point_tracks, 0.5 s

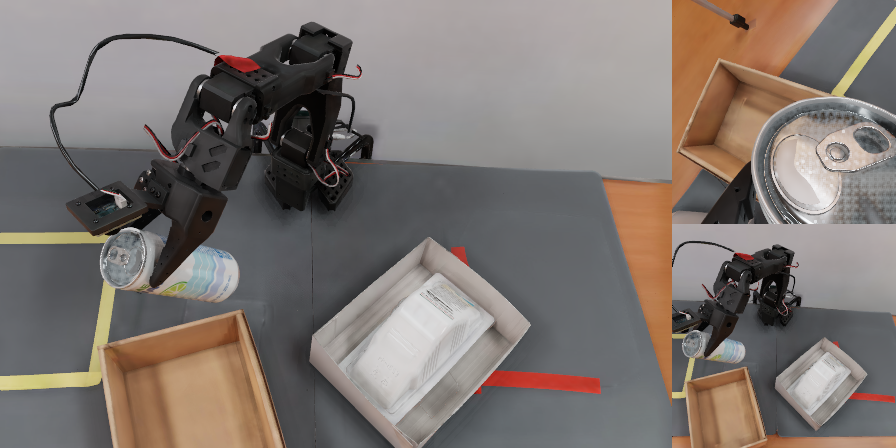R -161 34 562, -43 88 22, -68 -47 56, 51. Camera 686, 9 -55 -83
0: (201.3, 136.3, 0.536)
1: (169.2, 285.9, 0.542)
2: (125.9, 243.5, 0.582)

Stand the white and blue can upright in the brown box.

0: (236.6, 200.5, 0.546)
1: (204.1, 346.5, 0.499)
2: (145.8, 325.4, 0.508)
